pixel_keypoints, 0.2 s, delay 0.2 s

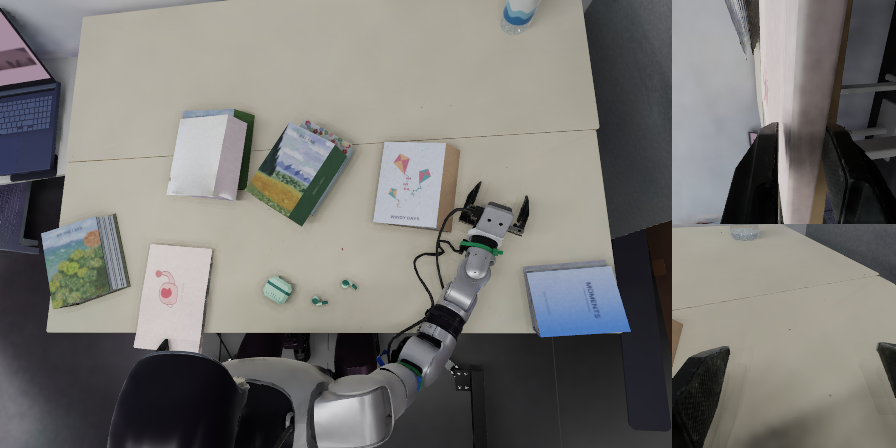R 321 -59 823, 41 -85 32, 90 34 -26, 82. L -352 255 891, 10 -93 36, 14 37 92, 20. Camera 870, -15 -19 -97

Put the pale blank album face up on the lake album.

R645535500637442501692469499 L319770498335679485330677506
